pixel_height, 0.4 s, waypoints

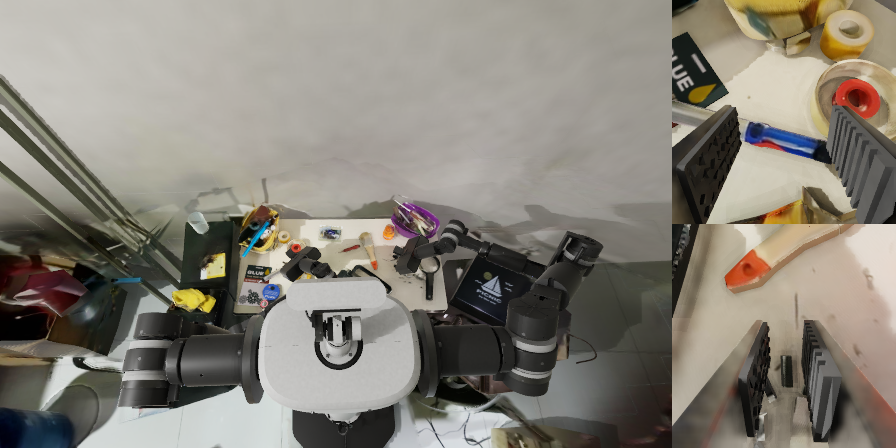R 205 1268 589, -46 86 23, 45 0 89, 17. L -203 1255 586, -48 73 48, 70 -1 72, 45. Camera 1327, -2 86 51, 100 2 0

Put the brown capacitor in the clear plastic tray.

R400263044500494499499 L291259073500500499498
